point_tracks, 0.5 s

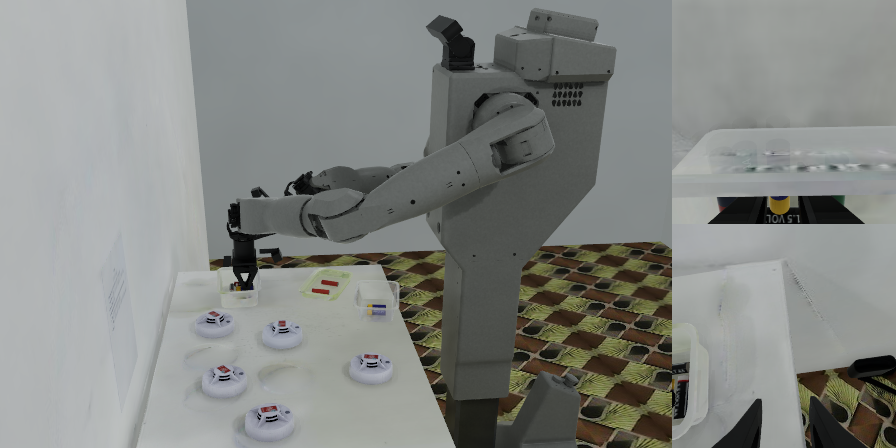R -234 30 2158, -74 65 19, 2 -25 97, 29. L -252 172 2049, 0 94 35, 13 34 -93, 18. Base. Camera 884, 0 -94 -34
0: (285.9, 207.4, 2.135)
1: (255.4, 236.3, 2.134)
2: (257.5, 231.9, 2.181)
10: (243.8, 245.8, 2.007)
11: (245.8, 288.5, 2.031)
12: (245.7, 282.7, 2.067)
base: (0.000, 0.000, 0.000)

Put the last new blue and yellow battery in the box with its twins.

0: (285.8, 207.2, 2.135)
1: (255.3, 236.3, 2.133)
2: (257.5, 231.7, 2.182)
10: (243.8, 247.1, 2.009)
11: (245.7, 289.8, 2.033)
12: (245.5, 284.1, 2.068)
